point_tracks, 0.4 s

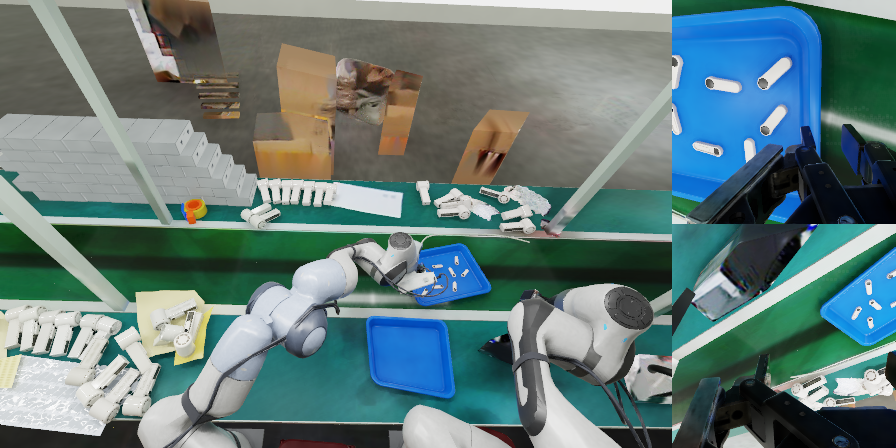R 562 234 821, 23 28 93, -82 -46 34, 88. L 297 226 1232, 28 51 81, -93 36 10, 28. Camera 1149, 3 -66 -75
0: (565.6, 310.1, 0.710)
1: (566.4, 322.5, 0.803)
2: (524.0, 300.2, 0.840)
10: (406.9, 268.3, 1.134)
11: (404.1, 281.9, 1.234)
12: (415.3, 277.8, 1.230)

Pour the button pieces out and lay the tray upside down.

0: (567.8, 309.4, 0.708)
1: (569.1, 322.4, 0.800)
2: (526.4, 299.7, 0.839)
10: (407.7, 267.4, 1.136)
11: (404.4, 280.8, 1.237)
12: (415.6, 276.7, 1.232)
